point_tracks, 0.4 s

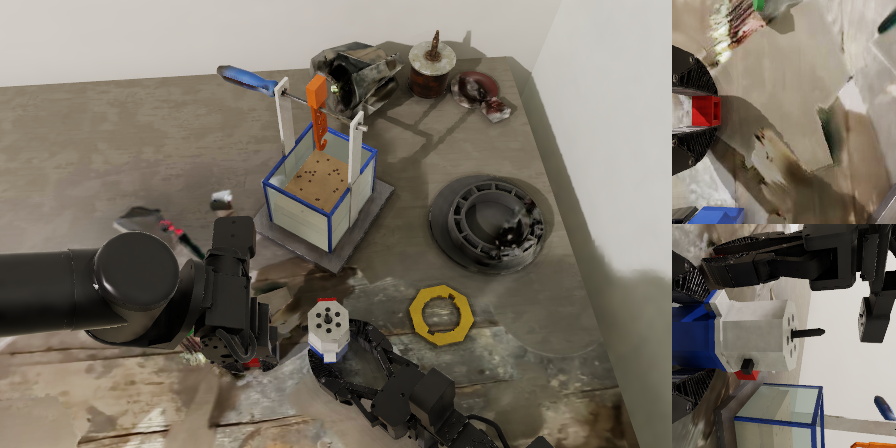R -10 166 764, -73 -48 49, 67 -64 37, 53. L -119 194 767, 0 49 87, 100 -5 2, 26. Camera 777, 0 -50 -86
0: (395.4, 395.7, 0.705)
1: (311.2, 360.8, 0.750)
2: (346.2, 323.4, 0.777)
10: (238.8, 334.0, 0.663)
11: (268.4, 360.1, 0.767)
12: (236.1, 361.8, 0.766)

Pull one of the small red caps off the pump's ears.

0: (395.0, 395.3, 0.705)
1: (320.8, 349.7, 0.757)
2: (336.3, 333.2, 0.769)
10: (239.3, 332.4, 0.663)
11: (274.5, 358.7, 0.768)
12: (230.9, 361.4, 0.766)
